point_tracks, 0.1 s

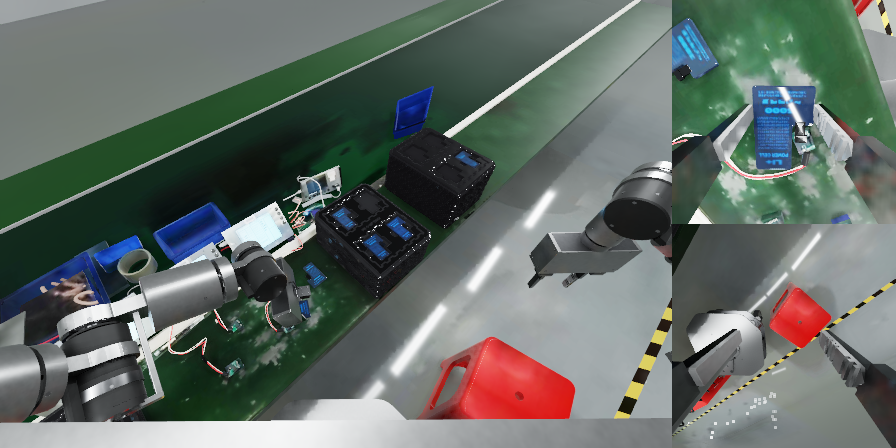R 453 124 677, 1 62 78, 100 -2 1, 67. L -95 223 847, 26 56 79, 24 75 -61, 50. Base. Camera 848, -1 -63 -78
0: (584.2, 251.0, 0.583)
1: (529.7, 283.0, 0.677)
2: (570.8, 282.2, 0.677)
10: (282.6, 290.6, 0.753)
11: (302.6, 320.8, 0.826)
12: (298.1, 296.5, 0.869)
base: (0.000, 0.000, 0.000)

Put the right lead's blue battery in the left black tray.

0: (584.3, 251.1, 0.583)
1: (529.7, 283.0, 0.677)
2: (570.7, 282.2, 0.678)
10: (282.4, 288.3, 0.743)
11: (302.4, 316.4, 0.820)
12: (298.8, 297.1, 0.854)
